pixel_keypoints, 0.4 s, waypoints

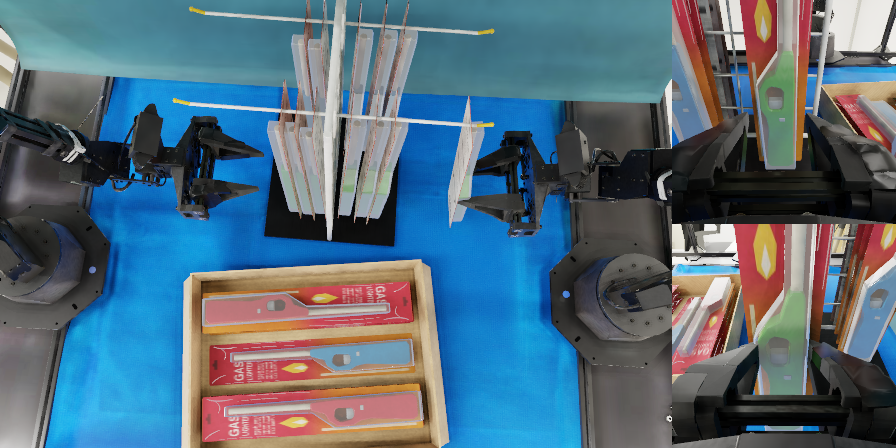R 191 -55 803, -99 3 14, 1 -96 28, 36. L -124 -79 810, 100 7 -2, -7 96 -28, 50. Camera 916, 1 -27 -96

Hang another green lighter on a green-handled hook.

R674444513592451513592433500 L339413500415456499420387501
